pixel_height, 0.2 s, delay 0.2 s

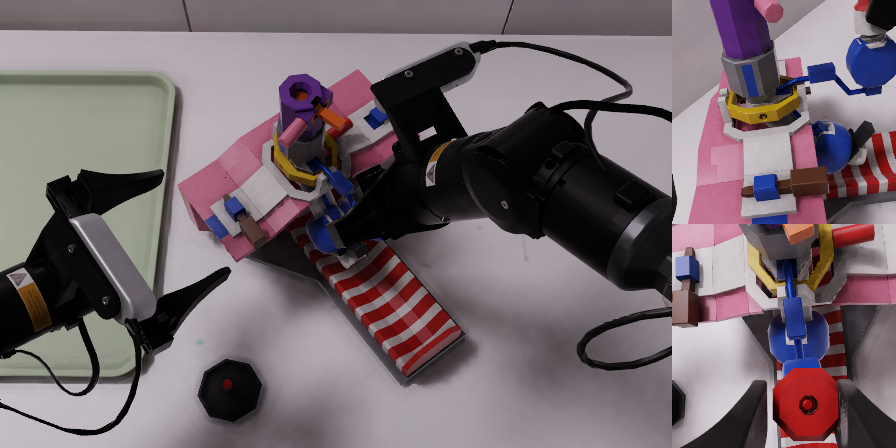R 32 663 343, -37 86 35, 83 13 55, 28. L -139 667 314, 75 31 58, 57 15 -81, 98. Camera 864, -1 90 43, 100 1 0

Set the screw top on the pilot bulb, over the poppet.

R387195200496542497490 L183229197500500500502
